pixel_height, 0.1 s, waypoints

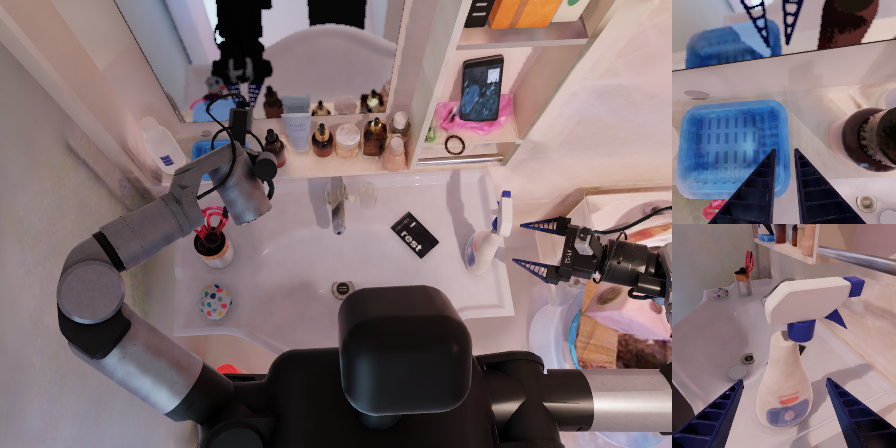R 401 1034 325, -91 26 31, 32 -1 95, 80. L -187 949 479, -11 80 59, 99 13 1, 19. Camera 1214, 0 94 34, 100 0 0

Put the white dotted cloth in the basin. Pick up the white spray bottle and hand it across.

R521243179500500500499 L244171275501499499501
